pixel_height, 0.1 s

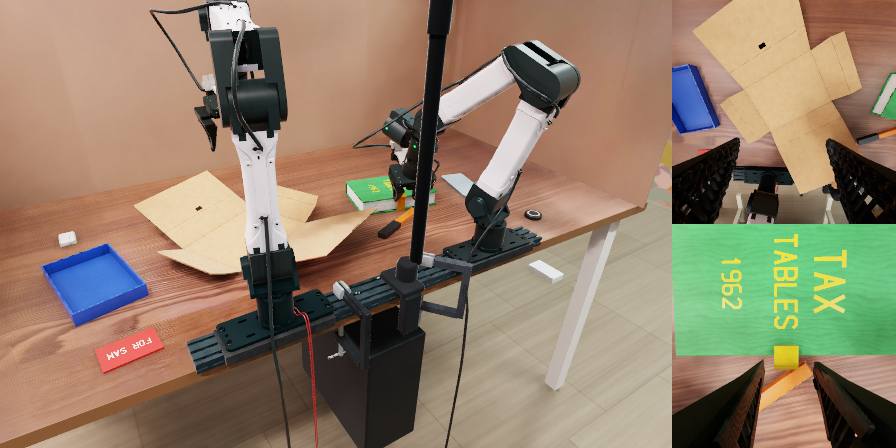R 175 517 1052, -11 92 37, 96 0 29, 46. L -207 316 906, -9 99 14, 86 1 51, 88. Camera 565, 0 49 87, 100 0 0

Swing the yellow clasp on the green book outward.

R403196048500499500500 L235140249500500500500
